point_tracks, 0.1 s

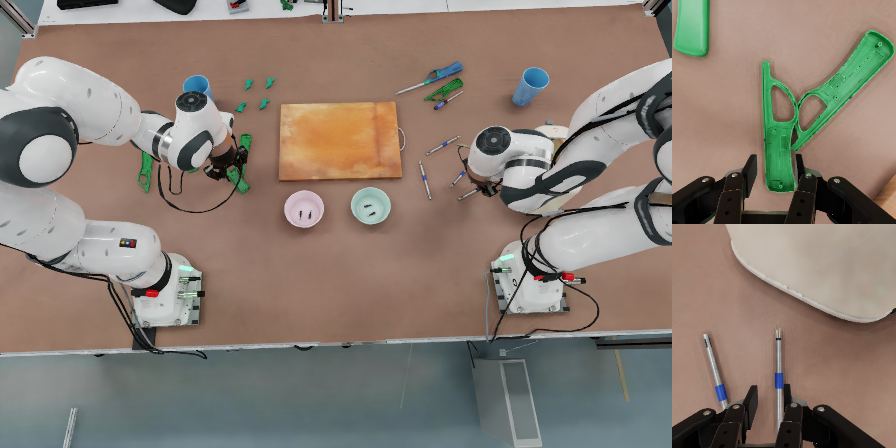R 439 -123 1155, 27 18 95, 47 83 -29, 30. L -323 -157 1171, 1 34 94, 81 -55 19, 41. Camera 1098, -1 -33 -94
0: (481.3, 172.2, 1.041)
1: (472.6, 177.9, 1.162)
2: (481.9, 190.7, 1.148)
10: (222.3, 154.6, 1.058)
11: (242.0, 169.0, 1.177)
12: (225.1, 179.3, 1.165)

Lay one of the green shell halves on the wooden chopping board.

0: (481.4, 172.4, 1.041)
1: (472.7, 178.1, 1.162)
2: (482.0, 190.9, 1.147)
10: (222.3, 155.3, 1.058)
11: (242.1, 169.7, 1.177)
12: (224.8, 180.1, 1.165)
